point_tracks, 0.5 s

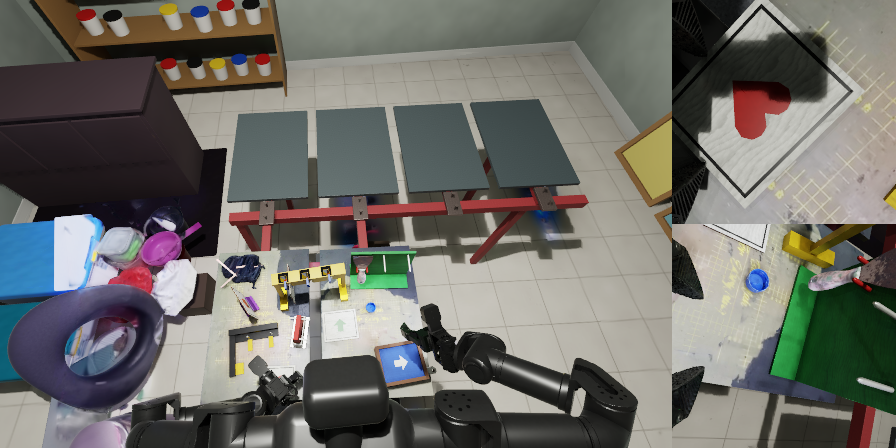R 273 344 1162, -18 -8 98, 94 -30 15, 63. L -179 621 1217, 2 49 87, 69 -64 34, 90. Camera 1351, -2 -48 -88
0: (428.6, 335.2, 1.044)
1: (402.4, 325.2, 1.155)
2: (423.7, 317.2, 1.168)
10: (282.2, 390.1, 1.112)
11: (298.4, 379.7, 1.235)
12: (276.4, 403.7, 1.198)

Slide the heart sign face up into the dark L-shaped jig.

0: (428.5, 335.2, 1.044)
1: (402.4, 325.2, 1.155)
2: (423.6, 317.2, 1.168)
10: (279.4, 386.3, 1.117)
11: (295.5, 375.9, 1.241)
12: (274.3, 400.3, 1.204)
